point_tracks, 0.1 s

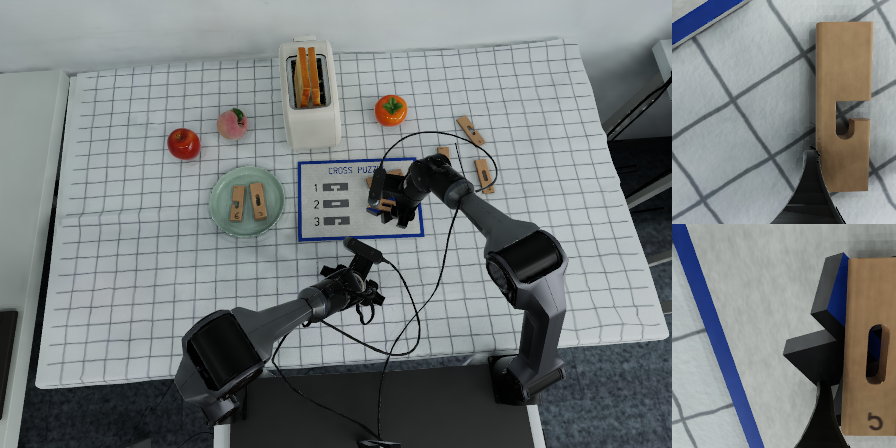R 150 -43 1015, -13 26 96, 23 -93 28, 45. L 45 135 961, 14 10 98, 88 45 -17, 46. Camera 974, -1 -31 -95
0: (413.8, 189.1, 0.900)
1: (396.1, 218.6, 1.006)
2: (401.3, 193.5, 1.024)
10: (350.5, 285.8, 0.842)
11: (369.0, 290.7, 0.955)
12: (343.1, 276.9, 0.966)

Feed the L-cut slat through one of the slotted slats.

0: (413.8, 190.0, 0.902)
1: (396.0, 219.6, 1.007)
2: (401.3, 194.2, 1.026)
10: (347.9, 285.8, 0.846)
11: (365.9, 290.9, 0.959)
12: (340.1, 277.5, 0.970)
